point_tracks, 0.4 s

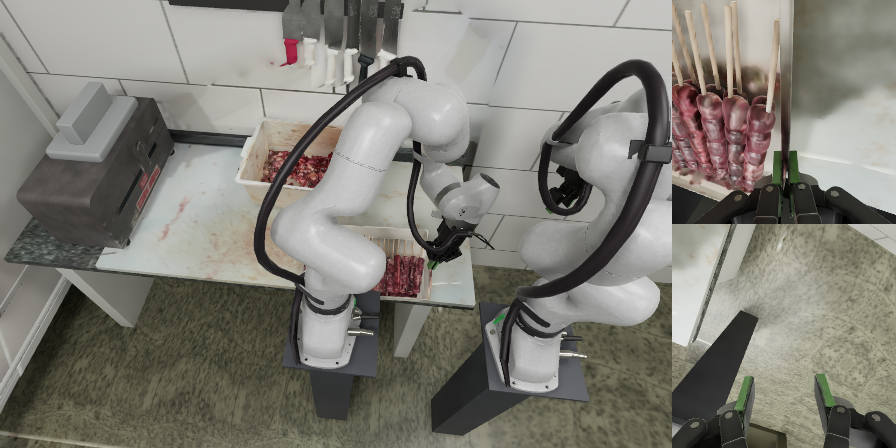R 640 -51 1151, 0 59 81, 92 -31 23, 56. L 313 133 1303, -33 74 59, 94 20 27, 8. Camera 1189, 1 -58 -81
0: (578.9, 177.5, 1.055)
1: (547.9, 210.2, 1.142)
2: (568.8, 202.2, 1.160)
10: (450.4, 238.3, 1.233)
11: (435.8, 265.6, 1.307)
12: (428.4, 264.1, 1.299)

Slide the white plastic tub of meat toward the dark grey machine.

0: (578.9, 177.6, 1.055)
1: (547.8, 210.2, 1.142)
2: (568.8, 202.2, 1.160)
10: (460.3, 242.4, 1.253)
11: (446.7, 270.0, 1.324)
12: (441.3, 269.4, 1.319)
